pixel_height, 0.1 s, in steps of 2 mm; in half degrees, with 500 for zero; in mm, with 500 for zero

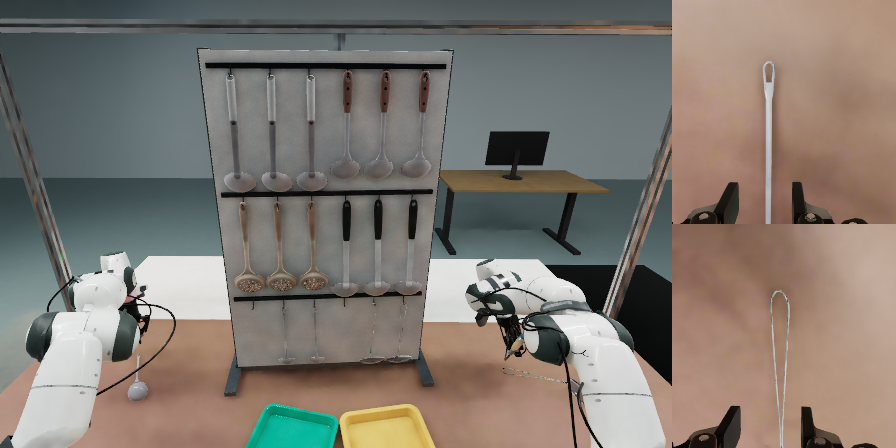R 666 940 1072, 38 89 -26, 55 1 83, 42. L -744 935 1107, 4 99 -9, 90 0 44, 37. Camera 1057, 0 38 92, 100 0 0

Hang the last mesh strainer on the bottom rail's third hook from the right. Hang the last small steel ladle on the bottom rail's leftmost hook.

R521357047500500500501 L135348048500500500501
